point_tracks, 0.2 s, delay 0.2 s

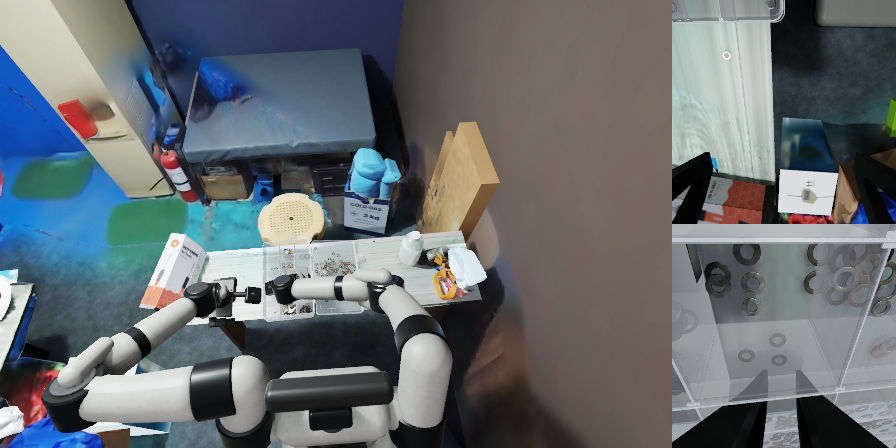R -101 219 1244, 17 39 91, -13 -90 41, 18. L -309 245 1077, 1 52 85, 8 85 -52, 89. Camera 1194, -1 -54 -84
0: (295.9, 280.7, 1.135)
1: (306.2, 295.2, 1.236)
2: (305.1, 284.2, 1.252)
10: (217.4, 293.9, 0.974)
11: (227.7, 327.7, 1.048)
12: (230.3, 291.1, 1.105)

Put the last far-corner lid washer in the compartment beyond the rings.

0: (294.3, 279.6, 1.120)
1: (304.9, 294.5, 1.221)
2: (303.9, 283.4, 1.237)
10: (217.5, 293.8, 0.974)
11: (227.7, 327.7, 1.048)
12: (230.3, 291.1, 1.105)
